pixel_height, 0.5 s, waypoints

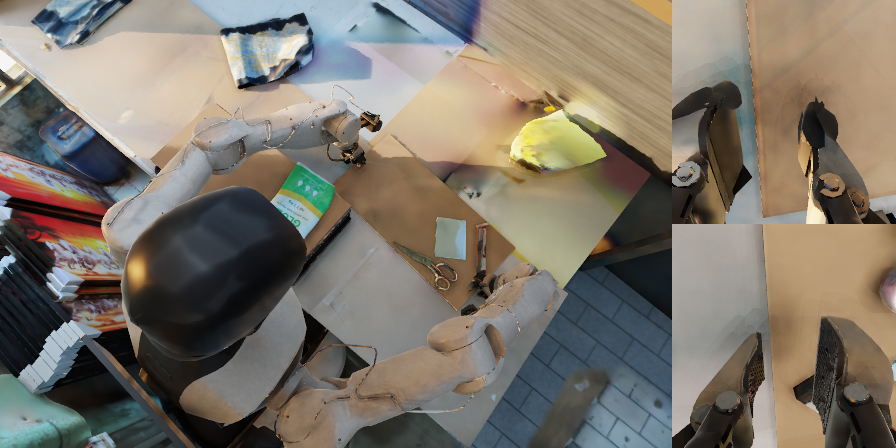R 408 1170 135, -19 98 9, -68 -19 71, 27. L 66 1169 537, 25 97 -2, 68 -19 -70, 27. Camera 1198, 0 96 27, 100 0 0

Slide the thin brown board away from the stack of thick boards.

R474289014500501500499 L358165015500501500499
